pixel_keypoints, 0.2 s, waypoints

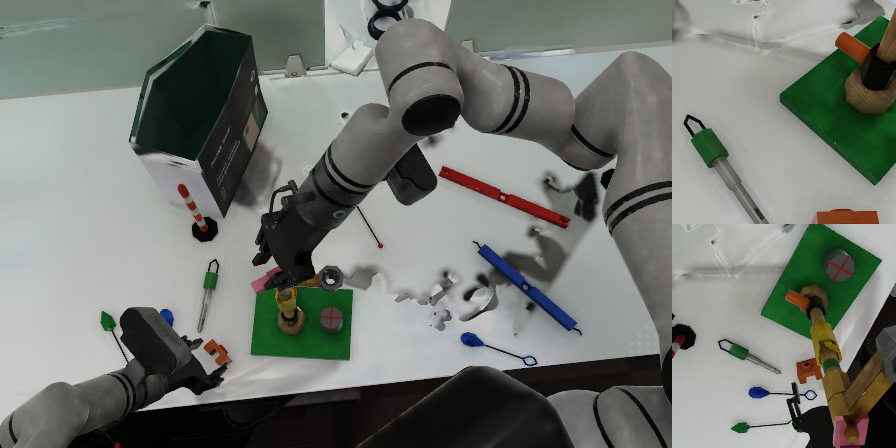R -78 53 728, -46 52 72, 45 84 -31, 28. L -202 209 959, 36 -2 93, 69 68 -25, 54. Camera 1017, 0 -36 -93

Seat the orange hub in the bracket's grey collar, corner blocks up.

R477486500424539501444596499 L331724514394724512362669513
